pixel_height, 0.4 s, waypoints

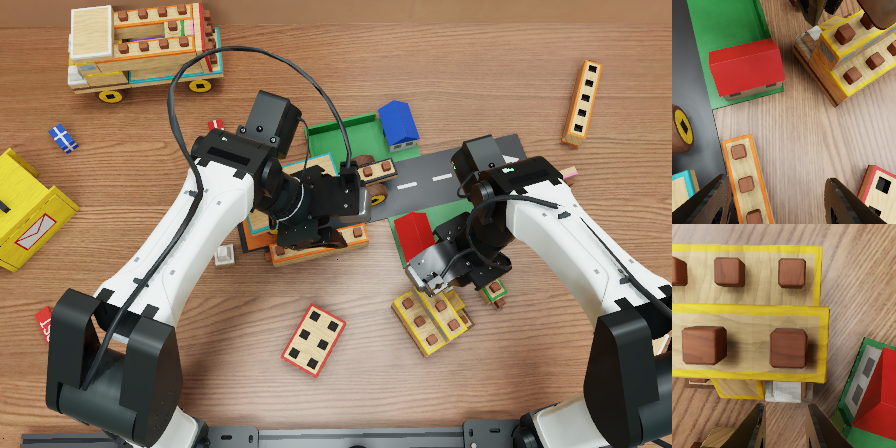R 172 818 213, -22 96 -19, -54 4 84, 22. L 9 744 262, 63 77 -8, -5 -6 -100, 47. Camera 899, 0 94 34, 100 0 0

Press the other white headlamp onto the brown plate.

R457264117502500501499 L249218185510484530494
